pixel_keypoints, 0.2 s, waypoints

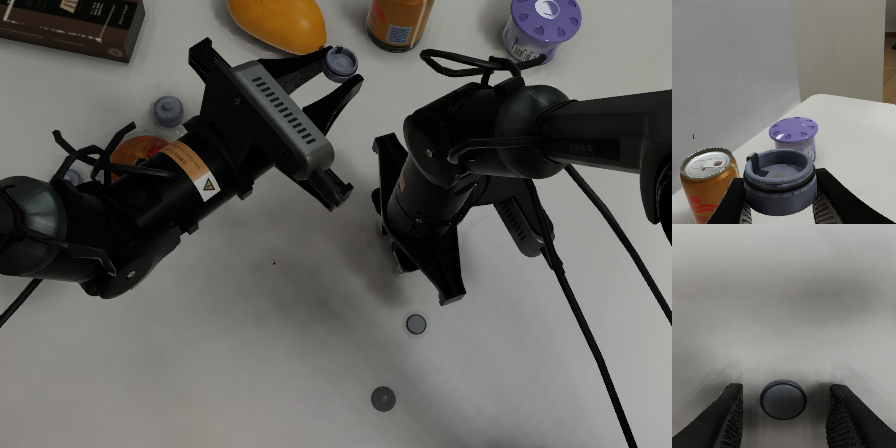R 66 21 758, -11 39 92, 35 88 -33, 34. L -1 -118 613, 71 -59 40, 68 72 -15, 26. Camera 708, 10 -38 -92

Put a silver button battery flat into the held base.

R594455500557499499576566501 L383403500509294503488264497
